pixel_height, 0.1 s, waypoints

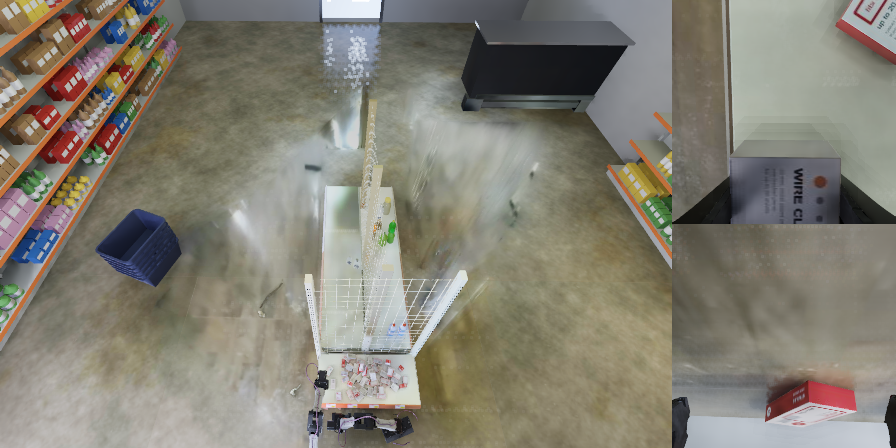R 45 2801 343, 4 85 52, -100 4 2, 89. L -108 2670 525, -4 96 27, 100 4 1, 38. Camera 2831, 0 79 61, 100 0 0

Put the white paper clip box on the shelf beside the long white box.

R341413038505499503501 L323383150506499496494
